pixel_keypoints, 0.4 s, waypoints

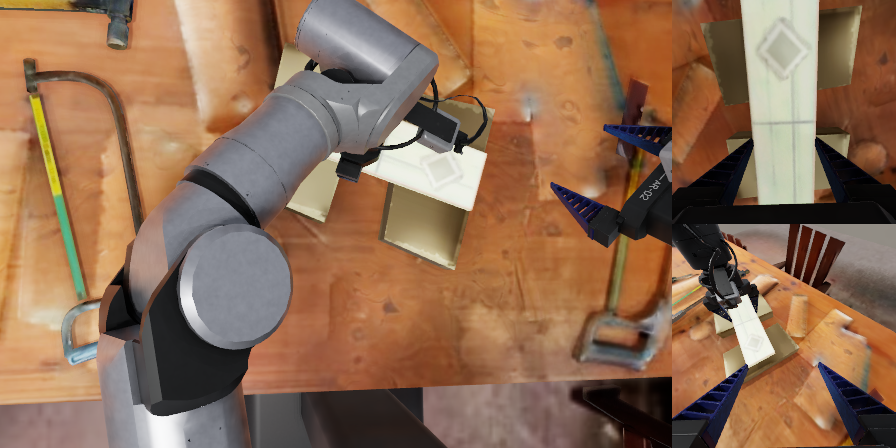R 305 -81 681, -64 -50 59, 70 -70 15, 103. L 44 -120 781, 9 14 99, -33 94 -10, 88. Camera 850, 15 -6 -99

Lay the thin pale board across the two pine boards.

R843472500714456499778349500 L524333519521407519536344513
